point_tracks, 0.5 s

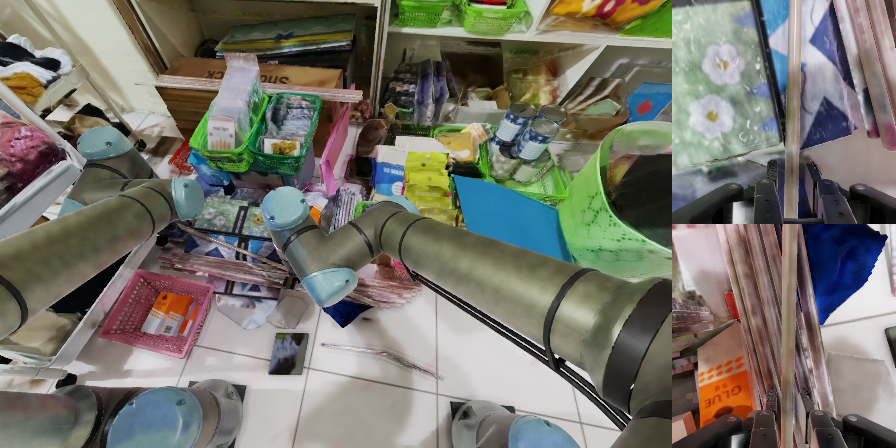R -83 129 705, -1 50 86, -37 80 -47, 20. L -434 5 773, -1 50 87, -37 80 -47, 26. Camera 750, -3 -51 -86
0: (298.5, 255.1, 0.601)
1: (306.9, 267.2, 0.714)
2: (300.2, 281.1, 0.695)
10: (158.9, 201.5, 0.669)
11: (177.1, 232.3, 0.763)
12: (187.3, 219.3, 0.784)

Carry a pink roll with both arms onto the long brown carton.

0: (299.1, 256.6, 0.610)
1: (307.3, 268.5, 0.723)
2: (300.7, 282.2, 0.704)
10: (161.1, 203.6, 0.677)
11: (178.8, 234.0, 0.771)
12: (189.0, 220.9, 0.792)
